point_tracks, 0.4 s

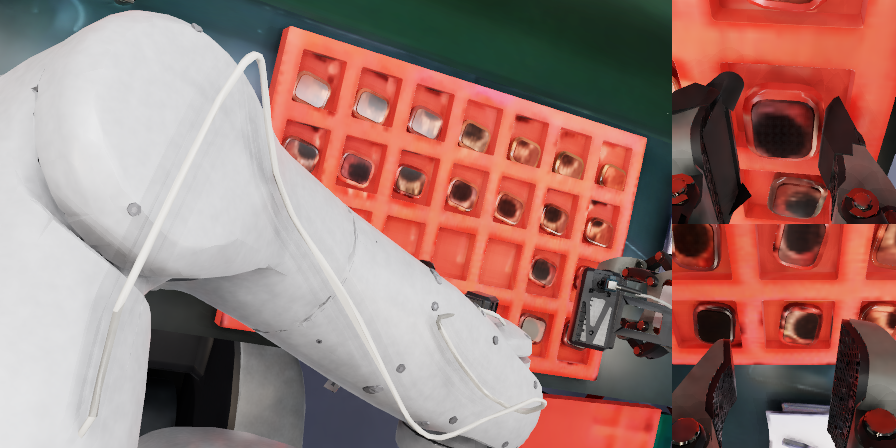R 281 72 772, -40 -8 91, 21 -98 1, 39. L 2 78 747, -35 -16 92, -24 97 8, 30. Camera 709, 40 8 -91
0: (708.1, 316.8, 0.662)
1: (602.8, 322.4, 0.772)
2: (614.7, 266.0, 0.772)
10: (388.1, 338.1, 0.636)
11: (332.3, 325.9, 0.748)
12: (344.2, 278.2, 0.745)

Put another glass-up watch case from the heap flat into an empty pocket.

0: (708.1, 316.8, 0.662)
1: (602.8, 322.4, 0.772)
2: (614.6, 266.1, 0.772)
10: (384.7, 337.6, 0.641)
11: (331.1, 319.6, 0.753)
12: (340.0, 284.6, 0.750)
